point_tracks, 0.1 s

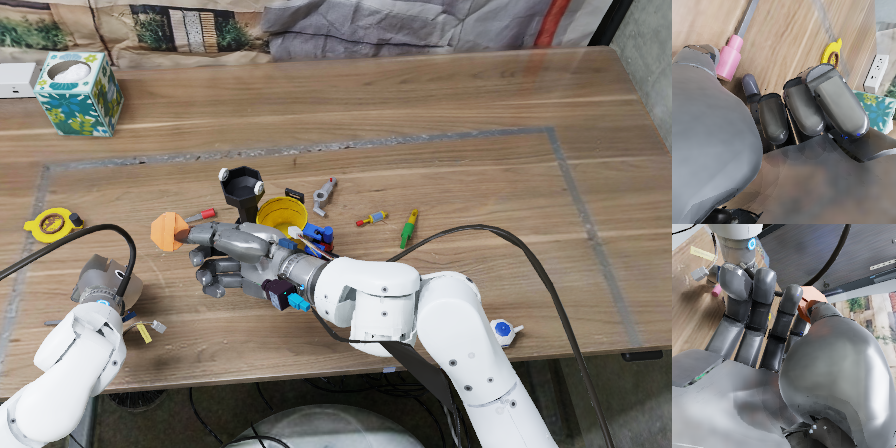R -197 11 709, -85 -53 -3, -12 13 99, 3, tips -77 157 227, -76 169 225, -92 134 186, -105 129 163, -107 127 139. L -389 151 925, -72 41 57, -5 -84 54, 30, tips -72 141 219, -70 182 220, -36 153 135, -15 153 131, 1 157 123. Camera 876, 0 -55 -84
0: (261.3, 282.9, 0.713)
1: (179.1, 231.8, 0.698)
2: (182.0, 233.8, 0.720)
3: (-0.077, 0.157, 0.227)
4: (-0.076, 0.169, 0.225)
5: (-0.092, 0.134, 0.186)
6: (-0.105, 0.129, 0.163)
7: (-0.107, 0.127, 0.139)
10: (137.5, 290.6, 0.857)
11: (102.8, 301.3, 0.938)
12: (97.4, 329.5, 0.912)
13: (-0.072, 0.141, 0.219)
14: (-0.070, 0.182, 0.220)
15: (-0.036, 0.153, 0.135)
16: (-0.015, 0.153, 0.131)
17: (0.001, 0.157, 0.123)

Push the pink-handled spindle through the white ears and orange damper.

0: (261.4, 282.7, 0.713)
1: (179.5, 231.7, 0.699)
2: (181.9, 233.5, 0.719)
3: (-0.077, 0.157, 0.228)
6: (-0.105, 0.129, 0.162)
10: (137.1, 293.5, 0.860)
11: (100.9, 312.6, 0.933)
12: (98.8, 323.8, 0.923)
13: (-0.067, 0.151, 0.216)
14: (-0.067, 0.174, 0.217)
